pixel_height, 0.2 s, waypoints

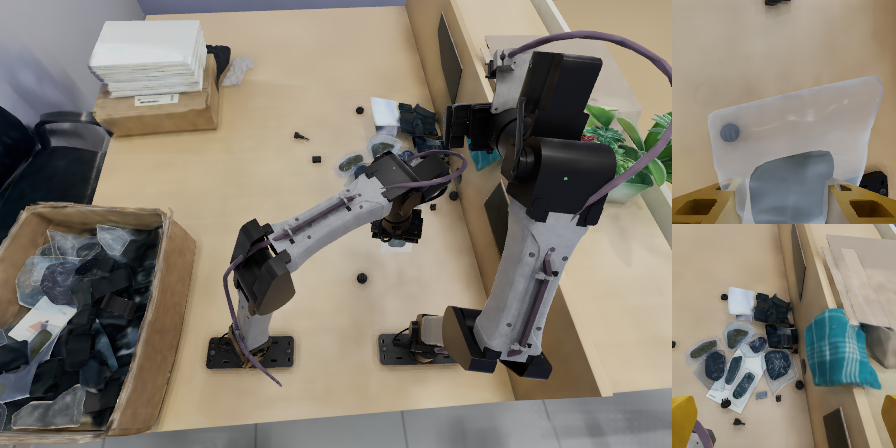R 246 407 407, 11 54 83, 99 -14 -4, 94. L 138 686 337, 17 98 11, 97 -14 -20, 36. Camera 881, 1 88 47, 100 -1 0

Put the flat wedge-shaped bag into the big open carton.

R490116474500500500501 L366227216503491498464
